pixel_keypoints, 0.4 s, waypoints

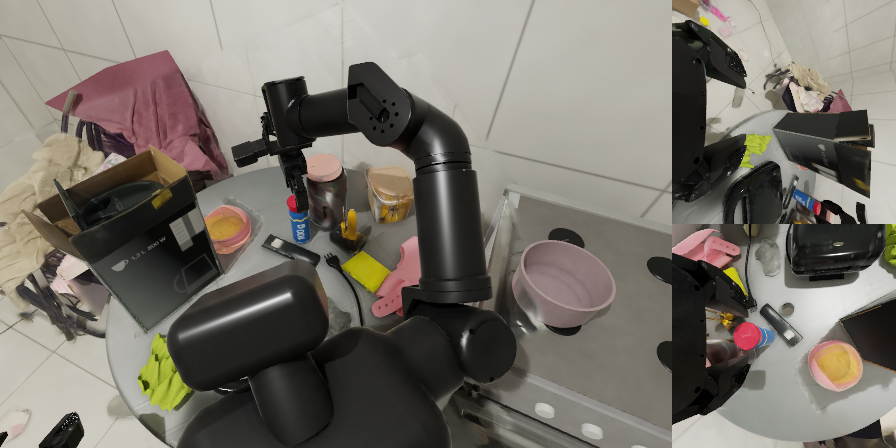R -101 -56 954, 2 68 73, -34 -69 64, 71. L -470 312 579, -25 -18 95, 96 -21 21, 82. Camera 808, -1 -68 -73

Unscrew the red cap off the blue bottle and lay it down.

R457416503468489500457453505
